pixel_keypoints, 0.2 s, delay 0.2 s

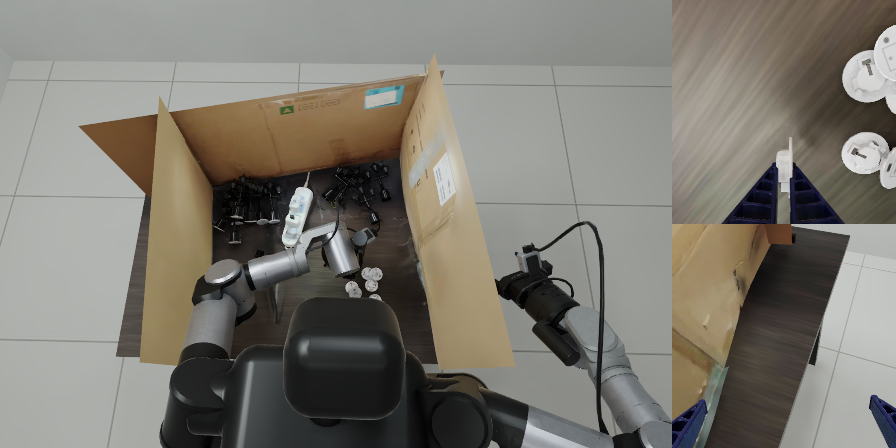R 411 94 1101, -30 -50 81, 94 -32 15, 103. L 17 118 1283, 8 20 98, 60 77 -21, 9. Camera 1305, -1 -34 -94

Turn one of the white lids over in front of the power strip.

L479558506473563507468557501
